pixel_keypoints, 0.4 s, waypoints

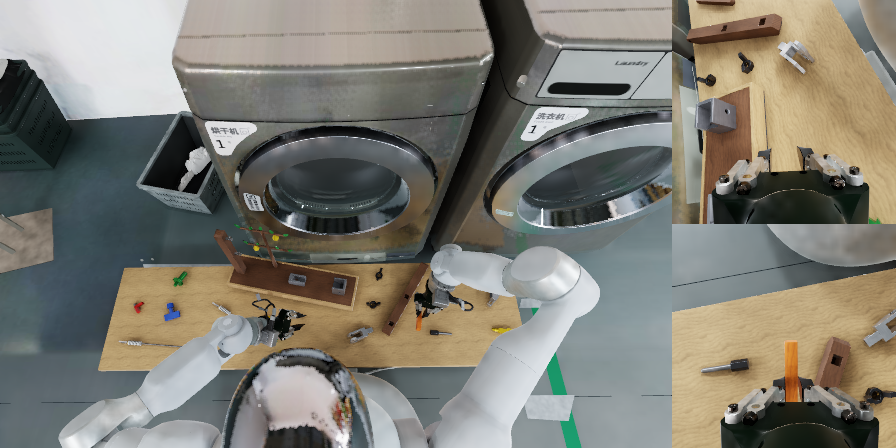R 270 298 1276, -11 63 77, -98 -21 3, 13. L -106 311 1281, 55 7 83, -20 98 5, 28. Camera 1491, -2 -47 -88

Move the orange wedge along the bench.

R577604487568634485563632485 L455657479480655481484630471
